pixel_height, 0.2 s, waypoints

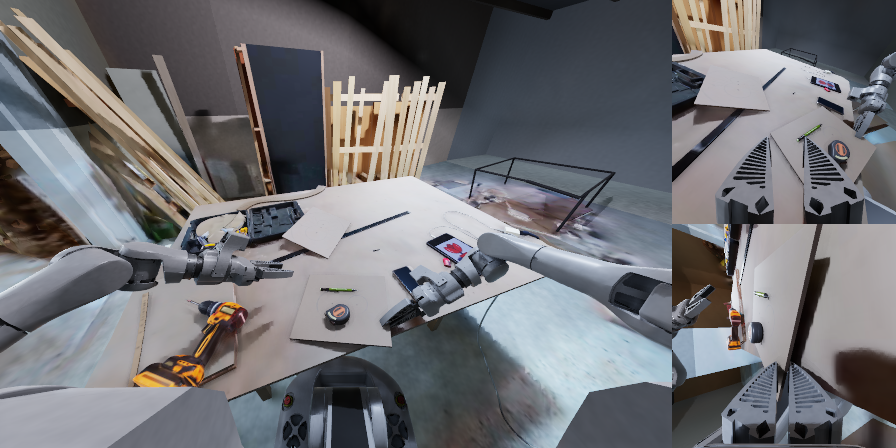R 152 576 321, -81 55 -21, 55 83 10, 19. L -177 464 438, 65 58 49, 70 -21 -68, 59. Base. Camera 612, 0 55 84, 100 1 0

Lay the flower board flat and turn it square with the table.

R386325028499497504481 L284270148500500500499 B500500500
